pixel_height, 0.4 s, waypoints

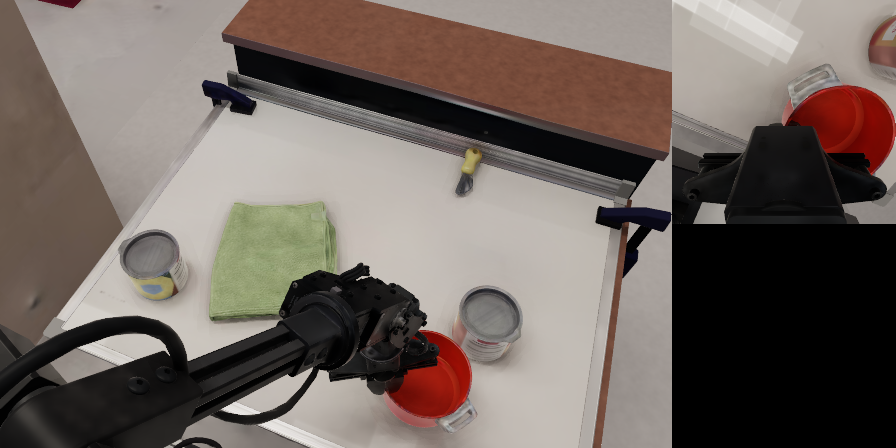R 46 532 192, 9 100 1, 99 -9 12, 4. Camera 607, 0 82 58, 100 0 0

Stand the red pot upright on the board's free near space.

R405412065501502500496
